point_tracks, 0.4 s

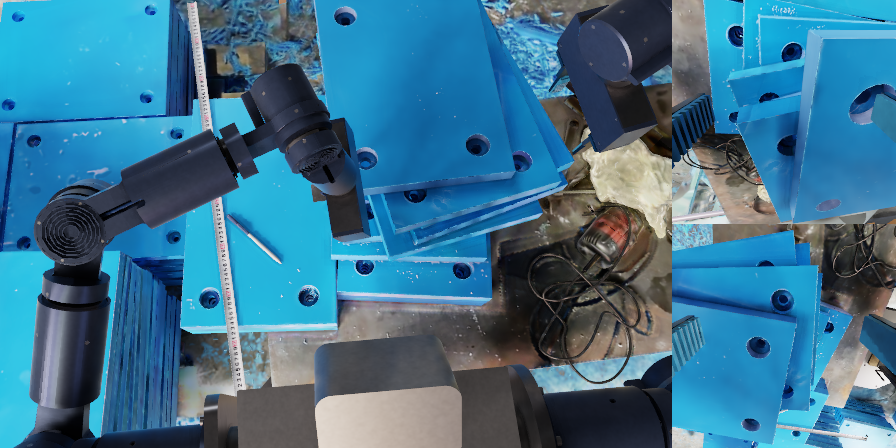R 337 -154 872, 2 20 98, 27 94 -20, 92. L 34 -45 967, 19 11 97, -16 -98 15, 92. Camera 1269, -1 -30 -95
0: (603.1, 81.4, 0.755)
1: (555.9, 83.0, 0.884)
2: (582.7, 153.0, 0.861)
10: (343.6, 182.2, 0.850)
11: (351.7, 162.2, 0.975)
12: (363.1, 229.8, 0.958)

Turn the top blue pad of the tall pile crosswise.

0: (506.6, 97.7, 0.878)
1: (481.2, 103.9, 1.009)
2: (496.0, 164.9, 0.976)
10: (343.6, 182.1, 0.850)
11: (351.6, 162.1, 0.975)
12: (363.1, 229.8, 0.958)
